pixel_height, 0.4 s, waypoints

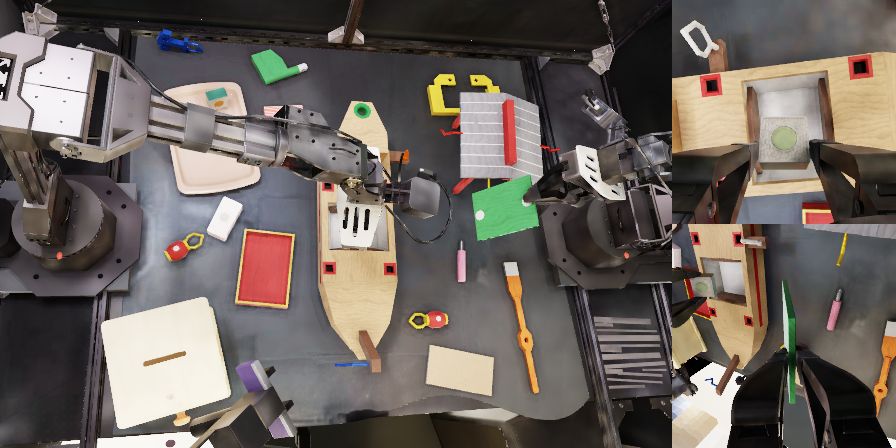R 415 637 278, -53 85 3, 85 53 3, 5. L 171 745 271, 29 96 5, -8 7 -99, 35. Camera 861, 17 93 32, 98 -18 0

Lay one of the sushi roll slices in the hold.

R533197223499499501495 L373217112494492493465
